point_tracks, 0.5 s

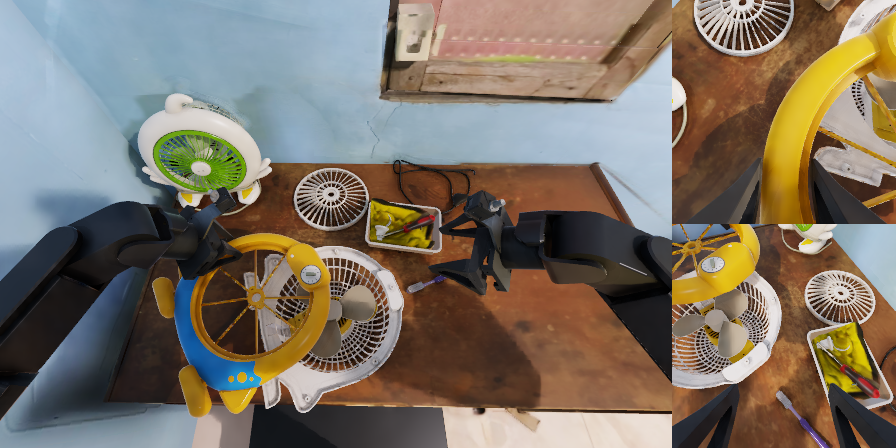R 166 39 466, -69 8 72, 38 -80 46, 69. L -185 42 530, 46 18 87, 54 72 -44, 36. Base. Camera 622, -1 -51 -86
0: (531.9, 247.1, 0.380)
1: (436.0, 274.3, 0.445)
2: (448.3, 226.3, 0.487)
10: (167.2, 238.3, 0.425)
11: (237.7, 259.9, 0.518)
12: (225.4, 236.3, 0.542)
base: (0.000, 0.000, 0.000)

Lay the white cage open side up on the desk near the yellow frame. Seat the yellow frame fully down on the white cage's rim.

0: (531.8, 246.9, 0.380)
1: (435.9, 274.6, 0.445)
2: (448.3, 226.0, 0.487)
10: (241.5, 229.4, 0.434)
11: (296.0, 249.5, 0.527)
12: (292.8, 240.0, 0.536)
